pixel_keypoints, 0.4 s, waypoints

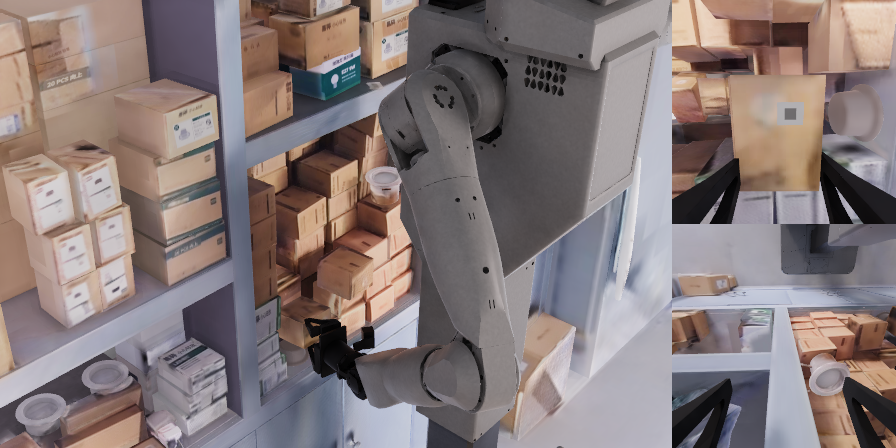R 289 -242 2031, -3 89 46, -69 32 -65, 89. L -54 237 1934, -57 -33 75, 3 90 42, 61. Camera 1284, 0 -87 -49

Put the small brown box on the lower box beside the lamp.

R632265500640332499613349501 L515681535485661532484621532
